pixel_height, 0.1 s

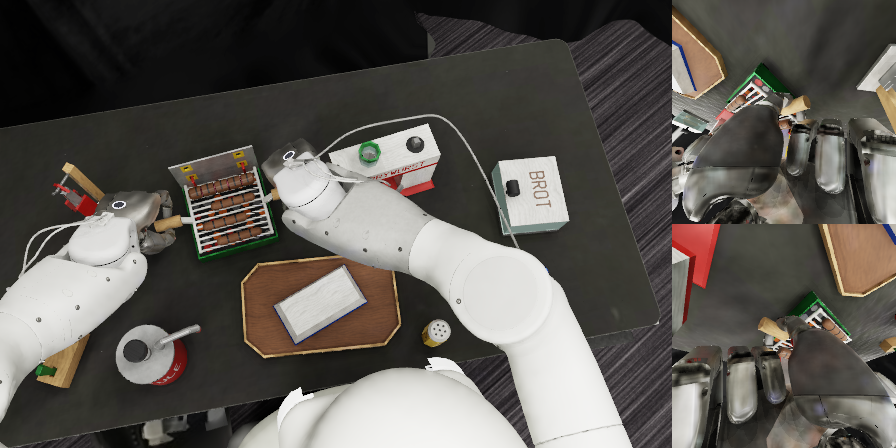R -92 1004 373, 0 100 0, 28 0 -96, 17, tips -38 -89 197, -37 -112 198, -17 -80 100, 3 -81 93, 21 -87 83. L -293 1003 314, 16 99 6, -29 -1 96, 17, tips -32 90 195, -32 115 196, -12 80 100, 8 81 93, 26 87 83. Camera 1070, 0 95 30, 100 0 0

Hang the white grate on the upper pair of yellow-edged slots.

R285195067500500500483t500501500i500500500 L170226067500500500483t500500500i500500500
